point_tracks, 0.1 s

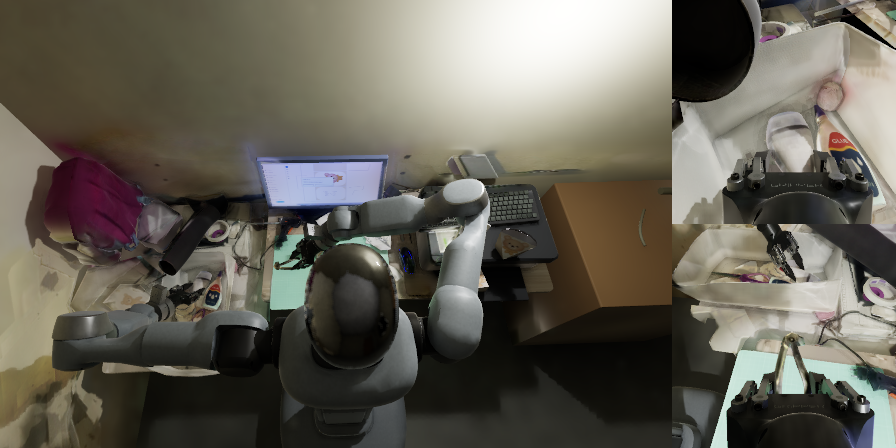R -154 138 1277, -60 46 65, -16 -87 47, 39. L -533 240 1410, 24 -20 95, 94 31 -18, 51. Camera 1406, 0 -47 -88
0: (310.9, 249.1, 1.198)
1: (292.6, 271.4, 1.263)
2: (290.8, 255.8, 1.290)
10: (177.0, 298.7, 1.296)
11: (205.6, 289.6, 1.403)
12: (189.5, 283.4, 1.416)

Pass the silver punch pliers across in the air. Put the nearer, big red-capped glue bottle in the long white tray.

0: (310.9, 249.1, 1.198)
1: (292.4, 269.2, 1.267)
2: (291.1, 257.9, 1.287)
10: (176.2, 298.1, 1.289)
11: (206.6, 289.7, 1.395)
12: (187.3, 282.2, 1.410)
